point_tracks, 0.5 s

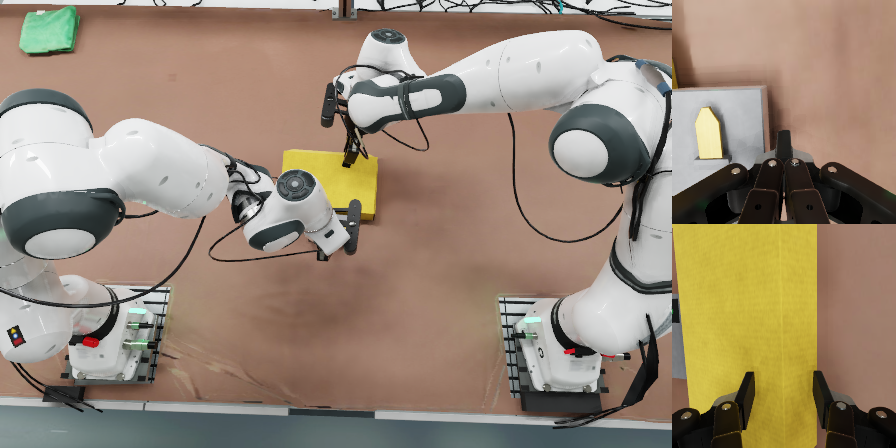R 30 -175 1135, -21 55 81, 10 -81 58, 50. L -11 55 1112, 18 36 91, -14 93 -34, 0. Camera 1094, -1 -35 -94
0: (359.0, 122.7, 1.038)
1: (346.4, 166.6, 1.115)
2: (348.8, 147.4, 1.155)
10: (321.7, 229.1, 1.002)
11: (331.2, 249.4, 1.108)
12: (332.3, 242.0, 1.115)

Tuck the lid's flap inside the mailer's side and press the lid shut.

0: (360.9, 119.6, 1.034)
1: (349.1, 163.8, 1.112)
2: (351.6, 144.6, 1.152)
10: (321.7, 229.0, 1.002)
11: (331.2, 249.4, 1.108)
12: (332.3, 242.0, 1.115)
